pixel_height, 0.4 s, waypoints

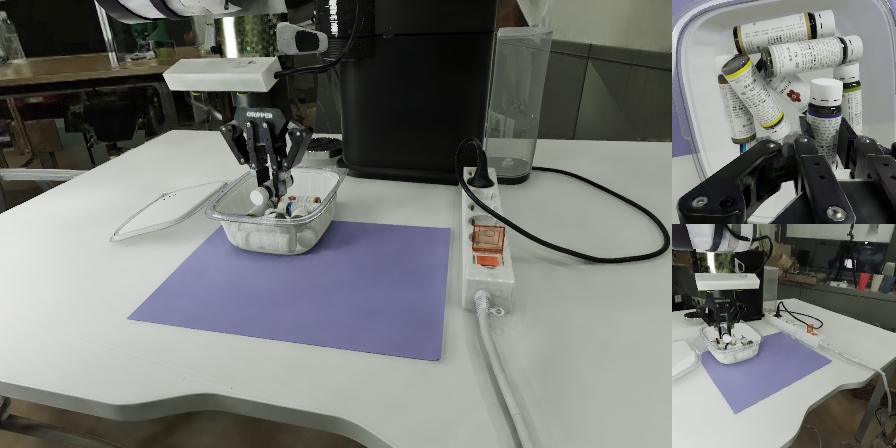R -102 240 597, 1 100 -4, -90 2 44, 22. Camera 301, -2 45 89, 100 5 0

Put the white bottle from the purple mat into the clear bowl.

R273194045503501500478
